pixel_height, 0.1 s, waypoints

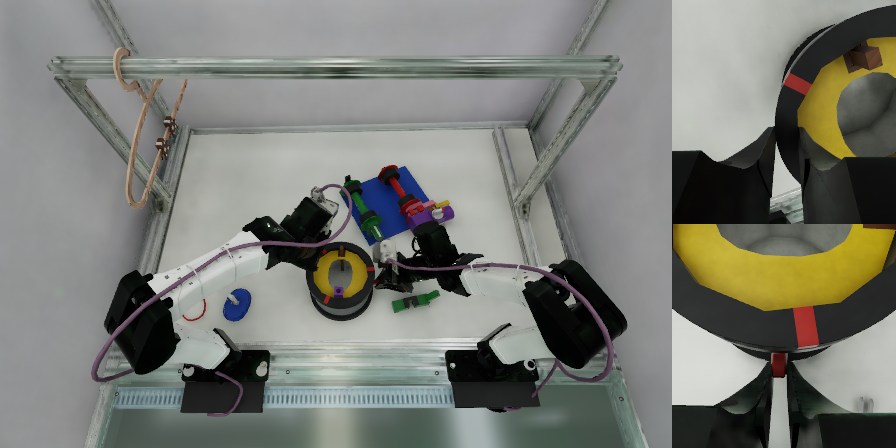R 69 903 359, -87 49 3, 3 0 100, 12. L -87 837 396, 21 87 44, 90 1 -44, 18. Camera 969, -3 86 51, 100 4 0

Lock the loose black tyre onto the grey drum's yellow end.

R377282065500500498488 L312258131500492500486
